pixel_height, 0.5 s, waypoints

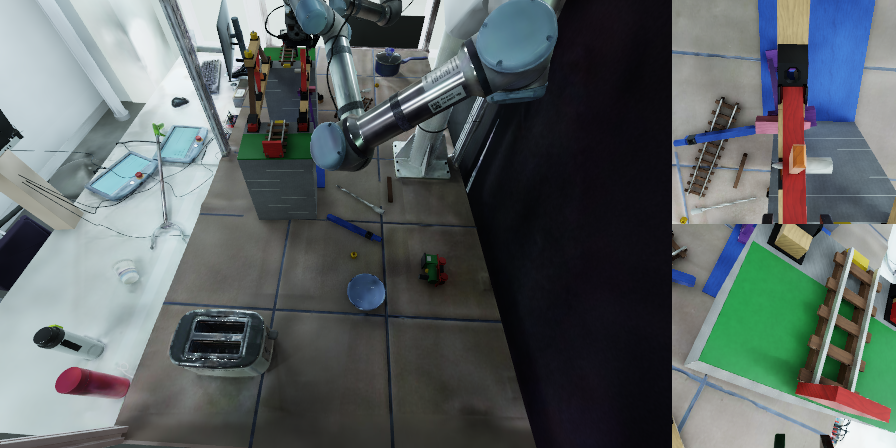R -173 602 1545, -37 87 -33, -82 -47 -32, 26. L -119 512 1119, -1 90 43, -100 0 -3, 34. Camera 1019, 1 82 57, 100 -1 0

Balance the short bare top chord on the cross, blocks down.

R299062223530479479500 L302052508500500500500
